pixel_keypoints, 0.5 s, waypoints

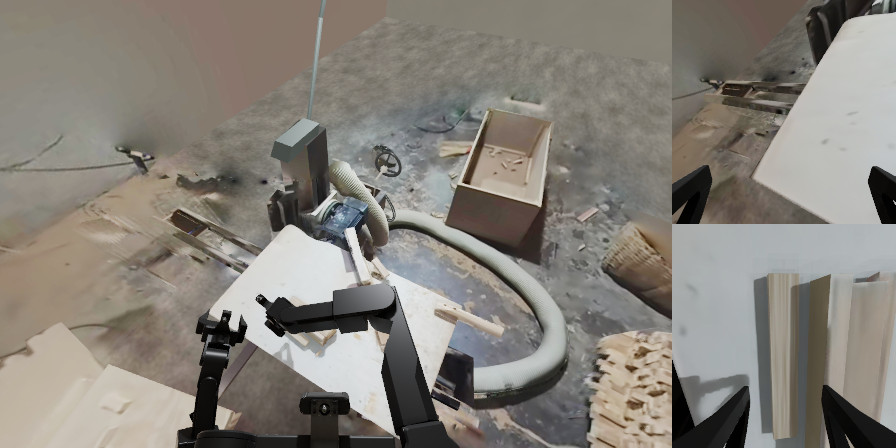R -171 335 1099, -3 48 88, 61 -69 40, 47. L -363 299 1060, -12 -49 86, 93 25 28, 99. Camera 1117, -2 -66 -75

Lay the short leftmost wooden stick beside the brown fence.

R442631517440654517451634513 L383681500407641499373631501
